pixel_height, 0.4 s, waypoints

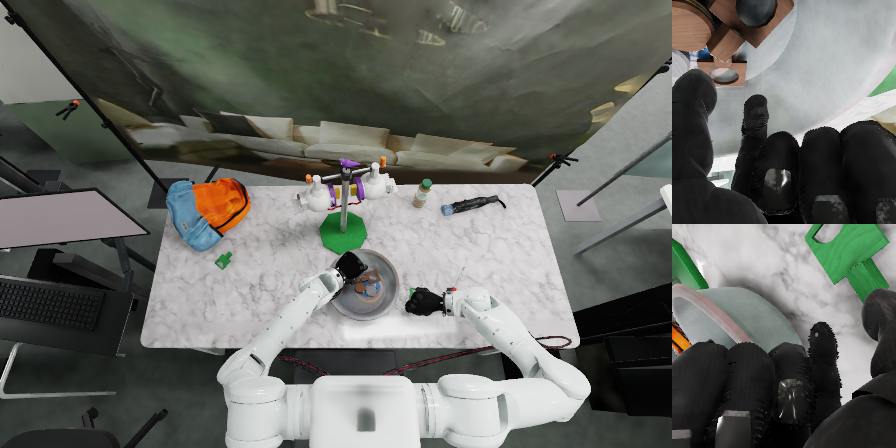R 299 1260 277, 5 97 23, 98 0 -21, 29, tips -26 -146 182, -19 -176 177, -14 -128 91, -2 -131 77, 6 -133 70. L 84 1233 374, 34 93 -16, 41 1 91, 27, tips -34 145 196, -16 170 192, -29 126 96, -17 127 82, -2 122 75. Camera 1313, 0 90 43, 100 0 0

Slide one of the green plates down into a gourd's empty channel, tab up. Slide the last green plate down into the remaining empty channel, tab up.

R416303053500500500502t500500500i500500500r500500500 L343269114499483507503t501501500i500500500
